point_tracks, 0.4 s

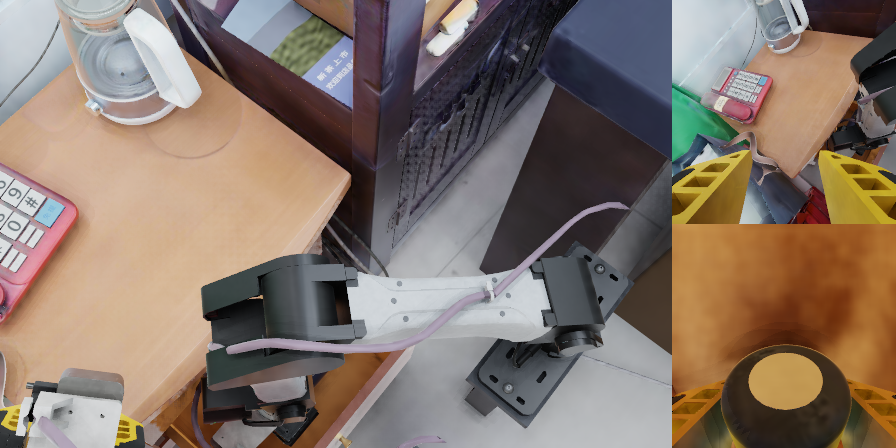R -95 261 1112, -17 32 93, -75 -65 9, 63. L -203 152 594, -15 -49 86, 95 18 26, 49. Camera 833, 0 -38 -92
0: (278.2, 395.8, 1.000)
1: (291.6, 424.1, 1.109)
2: (248.9, 385.5, 1.116)
10: (44.7, 555.5, 0.491)
11: (118.5, 426.3, 0.603)
12: (25.1, 416.3, 0.584)

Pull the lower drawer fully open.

0: (286.1, 396.8, 1.008)
1: (290.0, 424.7, 1.112)
2: (267.9, 405.9, 1.119)
10: (44.4, 555.3, 0.491)
11: (118.7, 426.2, 0.603)
12: (24.7, 416.1, 0.584)
